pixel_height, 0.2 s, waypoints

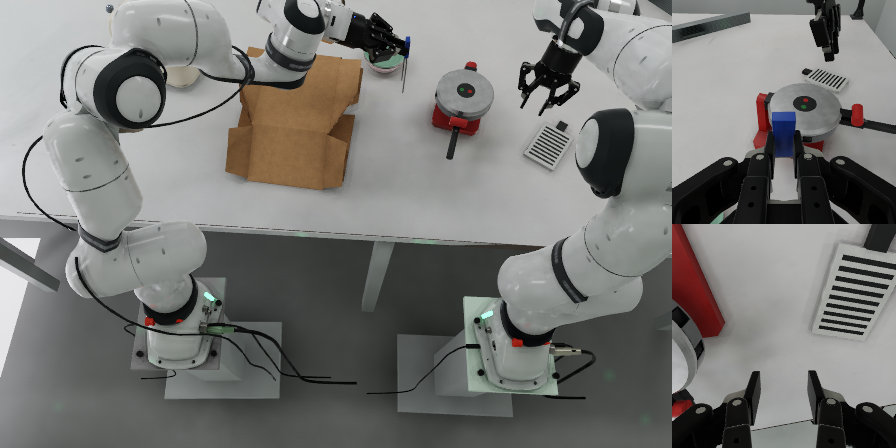R 481 991 751, -17 95 -28, 89 3 -45, 42. L 166 920 864, 91 42 1, 0 0 -100, 18. Camera 1129, 1 91 41, 100 -1 0

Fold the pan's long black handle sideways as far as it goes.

R521110149506499496499 L402048210500500500482
